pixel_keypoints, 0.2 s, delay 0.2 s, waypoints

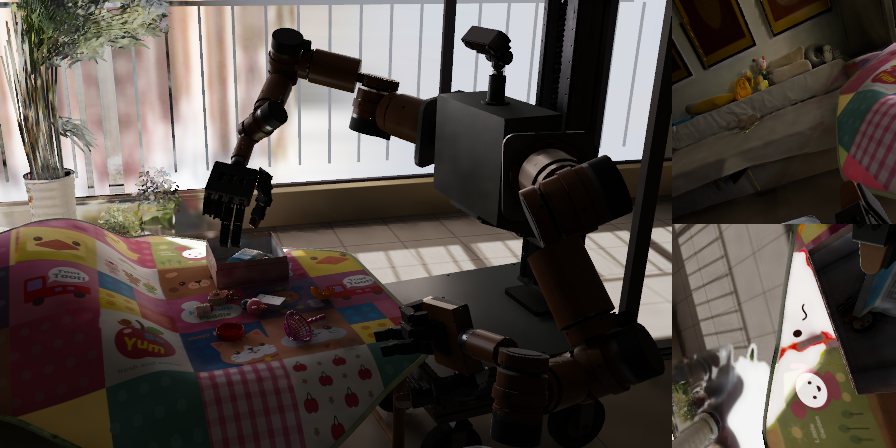R -262 16 2086, 8 78 62, 69 -49 53, 81, tips -93 -65 156, -127 -151 149, -101 -170 149, -37 -90 43, -19 -109 34. L 103 282 1393, -85 49 -17, -47 -58 67, 151, tips -95 46 167, -184 208 114, -159 232 111, -37 91 42, -19 109 34. Camera 843, 0 -94 -34

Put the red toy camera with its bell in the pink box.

R402456499395519500420495498t500498498i506506504m505506503r500500500l500500500 Lt500500500i501499501m500500500r500500499l500500500
